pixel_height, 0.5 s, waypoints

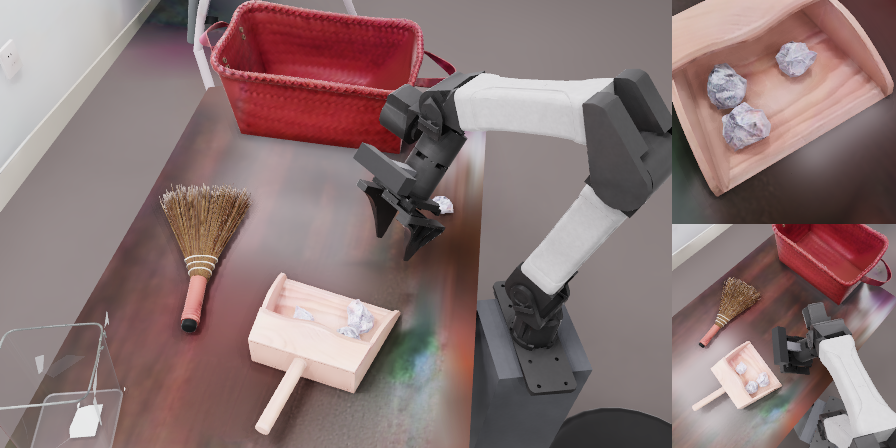R 92 748 657, -49 77 -40, -60 3 80, 58. Camera 837, 0 73 68, 100 0 0

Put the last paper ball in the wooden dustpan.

R458199081505571486499
